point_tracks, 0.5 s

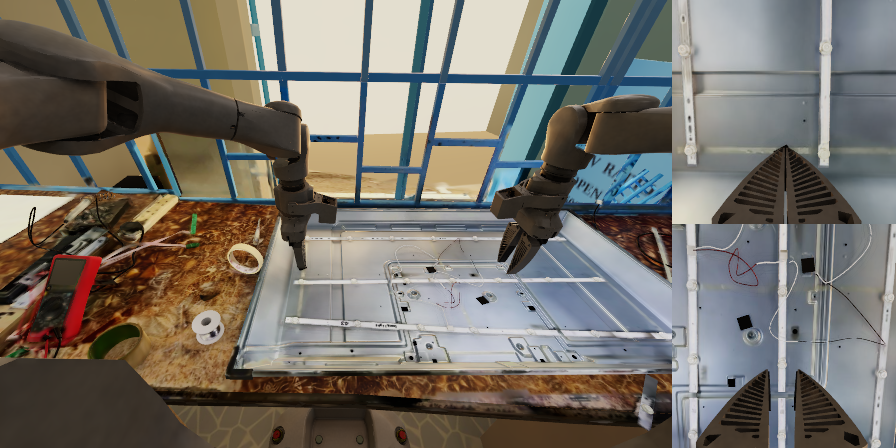R 429 98 676, -1 81 59, -3 -59 81, 34. L -92 109 731, 0 81 59, 2 59 -81, 0. Base. Camera 545, 1 -81 -59
0: (528.7, 224.5, 0.605)
1: (514.1, 271.3, 0.654)
2: (502.3, 256.1, 0.698)
10: (298.3, 228.8, 0.660)
11: (301.6, 267.0, 0.723)
12: (302.2, 261.7, 0.739)
base: (0.000, 0.000, 0.000)

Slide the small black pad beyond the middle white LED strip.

0: (528.7, 224.6, 0.605)
1: (514.1, 271.4, 0.654)
2: (502.4, 256.2, 0.698)
10: (292.3, 229.4, 0.659)
11: (295.8, 267.6, 0.722)
12: (296.6, 262.3, 0.738)
